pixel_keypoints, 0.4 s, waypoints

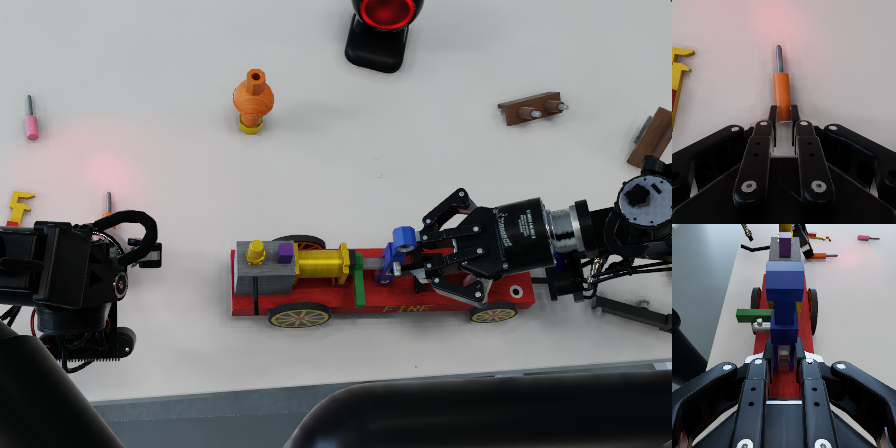R 74 41 871, -93 21 29, -8 -91 40, 20. L -265 25 905, -16 -10 98, 99 2 16, 15. Camera 883, 16 -42 -89

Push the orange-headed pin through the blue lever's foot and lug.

R672522500567568505565542495 L258548488281526488263526491
